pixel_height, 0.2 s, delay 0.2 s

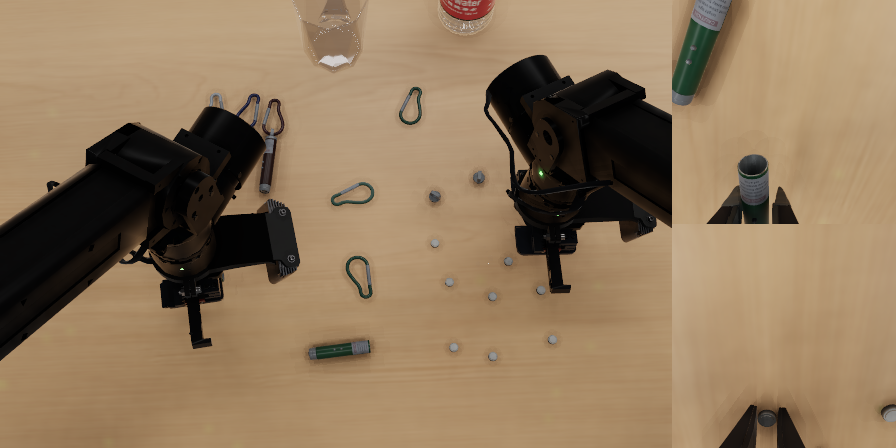R 163 852 302, 0 100 0, 1 0 -100, 8. L -178 817 246, -8 100 1, 16 2 -99, 13. Camera 864, -5 94 35, 100 5 0

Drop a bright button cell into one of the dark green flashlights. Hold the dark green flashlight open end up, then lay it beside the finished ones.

R535229026500500500492 L245265078505507444487
